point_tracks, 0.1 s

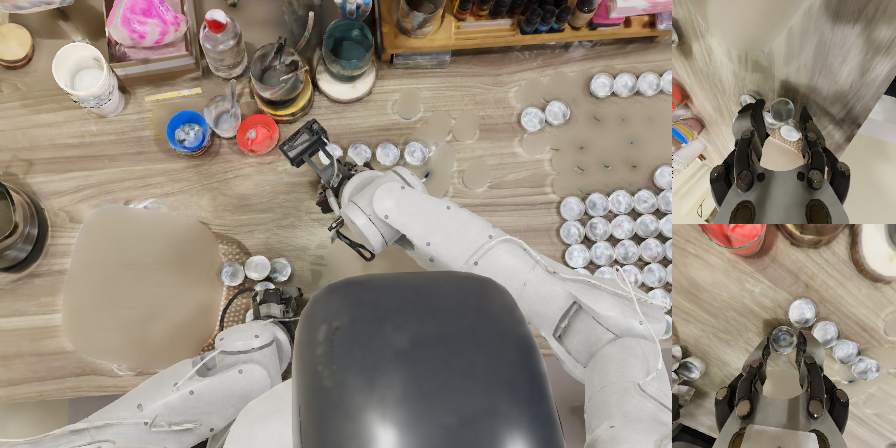R -3 -67 1342, -29 -20 94, 76 -64 10, 36. L -78 132 1306, 13 -21 97, 14 97 19, 43. Camera 1342, 0 -16 -99
0: (358.3, 193.7, 1.229)
1: (320.5, 192.5, 1.339)
2: (348.1, 169.6, 1.344)
10: (268.8, 337.3, 1.189)
11: (287.9, 330.7, 1.312)
12: (281.7, 291.1, 1.300)

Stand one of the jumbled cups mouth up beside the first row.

0: (356.8, 194.3, 1.235)
1: (319.9, 192.9, 1.345)
2: (346.2, 170.9, 1.350)
10: (269.4, 334.7, 1.196)
11: (288.2, 328.0, 1.318)
12: (282.1, 289.1, 1.307)
